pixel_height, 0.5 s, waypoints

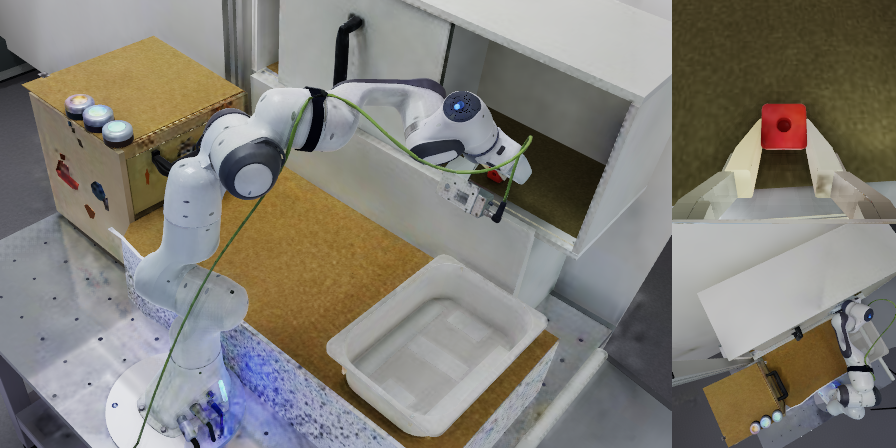R 431 995 1348, 45 77 45, 71 0 -71, 34. Camera 1437, 4 66 75, 100 -6 0

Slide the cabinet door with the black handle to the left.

R497171438500495501522
